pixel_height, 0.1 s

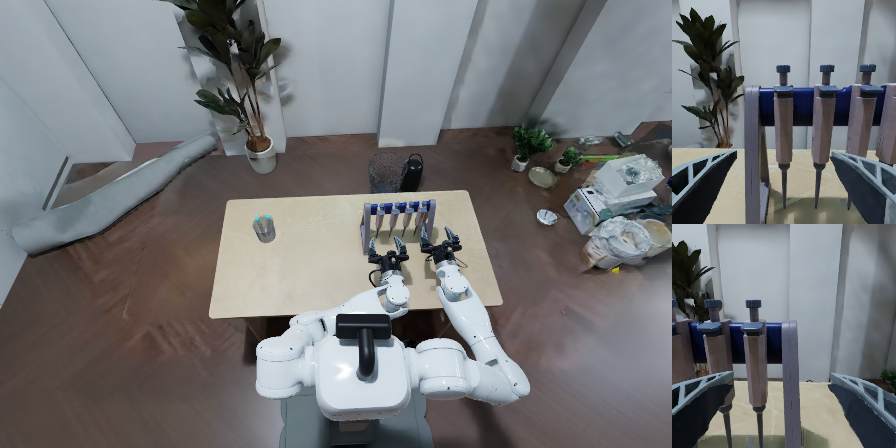R 364 1151 726, -7 6 100, 100 1 7, 78. L 168 1164 698, -8 7 99, 100 1 8, 77. Camera 1381, -1 83 55, 100 1 0

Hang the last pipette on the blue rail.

R435231230500500500501 L384239214499500499502
